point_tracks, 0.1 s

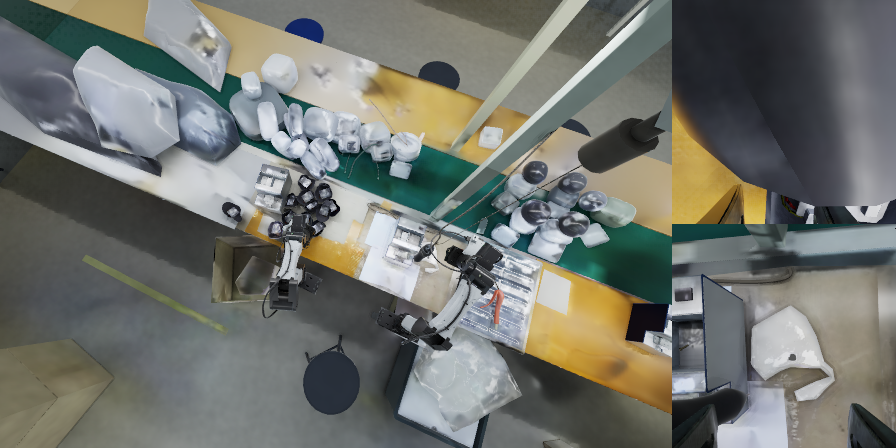R 470 117 1071, 6 -22 97, 91 42 4, 60. L -126 48 1331, 22 -4 97, 51 -85 -15, 33. Camera 1343, 2 -27 -96
0: (468.0, 264.9, 0.954)
1: (446.5, 249.4, 1.069)
2: (464.6, 257.9, 1.072)
10: (301.7, 236.0, 1.214)
11: (312.9, 229.4, 1.327)
12: (307.6, 238.4, 1.335)

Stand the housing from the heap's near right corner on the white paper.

10: (302.0, 236.2, 1.216)
11: (312.7, 229.9, 1.330)
12: (307.5, 238.8, 1.337)
